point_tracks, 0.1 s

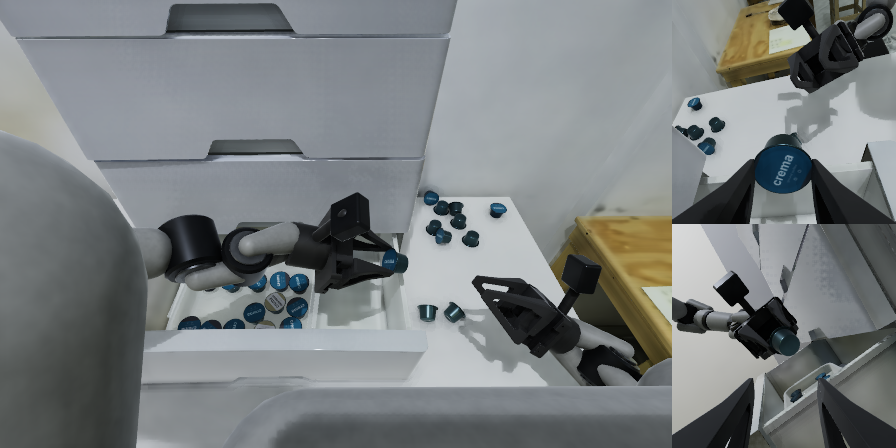R 213 94 472, -86 -50 -7, 9 -29 95, 40. L 67 51 466, 93 19 31, -1 86 -51, 36. Base. Camera 589, 0 -70 -72
0: (554.2, 330.3, 0.481)
1: (493.1, 300.4, 0.444)
2: (478.8, 280.3, 0.501)
10: (301.4, 245.3, 0.429)
11: (385.0, 278.8, 0.452)
12: (382.4, 242.3, 0.481)
base: (0.000, 0.000, 0.000)

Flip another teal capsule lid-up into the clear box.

0: (558.1, 326.3, 0.479)
1: (490.4, 302.6, 0.448)
2: (478.2, 280.7, 0.505)
10: (289.0, 244.5, 0.424)
11: (369.6, 282.2, 0.455)
12: (368.5, 247.9, 0.483)
